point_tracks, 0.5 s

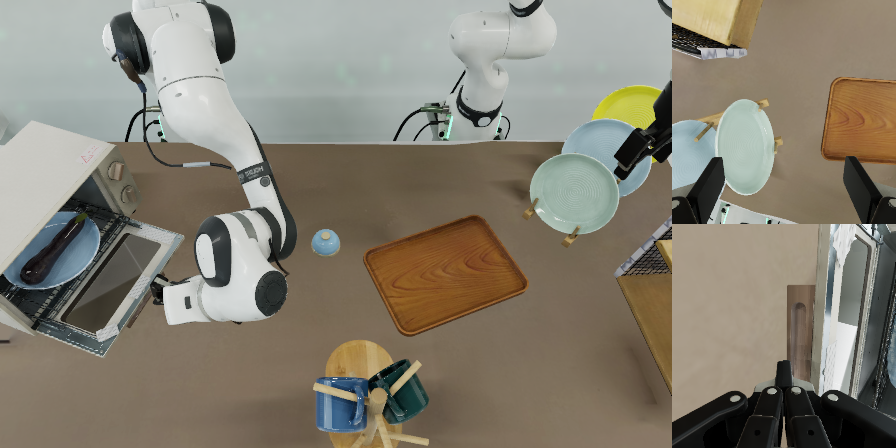R -355 152 966, -75 14 65, -57 -64 -51, 1. L 505 -94 802, -1 58 81, -90 35 -26, 86. Camera 901, 2 -59 -81
0: (192.7, 296.8, 0.888)
1: (163.7, 302.4, 0.971)
2: (155.9, 296.6, 0.961)
10: (681.0, 112.2, 0.705)
11: (614.5, 177.8, 0.788)
12: (660.8, 157.8, 0.816)

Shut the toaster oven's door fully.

0: (178.0, 289.3, 0.890)
1: (150.0, 295.4, 0.972)
2: (142.2, 289.8, 0.962)
10: (681.0, 112.1, 0.705)
11: (614.5, 177.7, 0.788)
12: (660.8, 157.7, 0.816)
